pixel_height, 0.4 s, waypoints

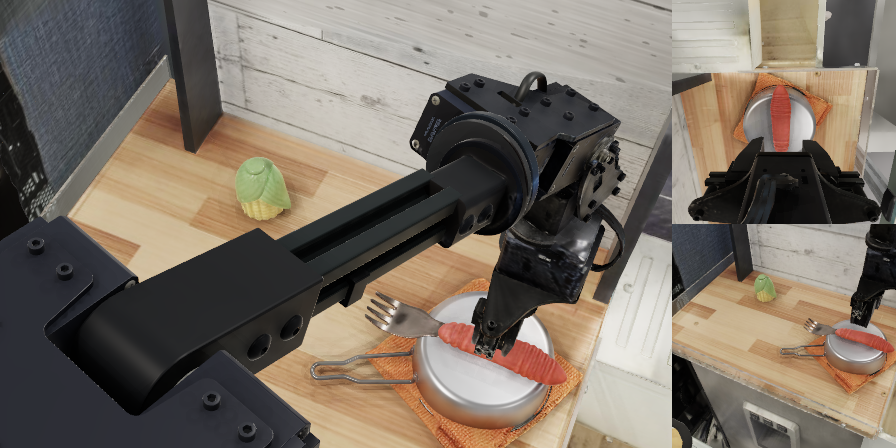R 98 499 283, -1 100 0, -43 0 -90, 36. Camera 600, 0 83 56, 100 0 0

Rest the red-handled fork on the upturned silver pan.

done
